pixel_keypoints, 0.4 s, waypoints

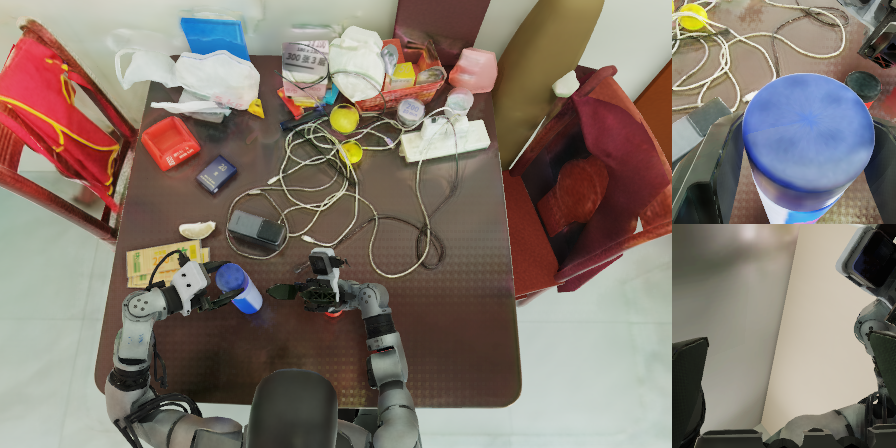R -86 124 859, -66 -14 -74, -75 4 66, 81. L -195 102 912, 80 -26 54, 47 83 -30, 53. Camera 1108, 0 -35 -94

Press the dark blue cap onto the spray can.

R496607500473606498432601502 L336614502407613500388552506
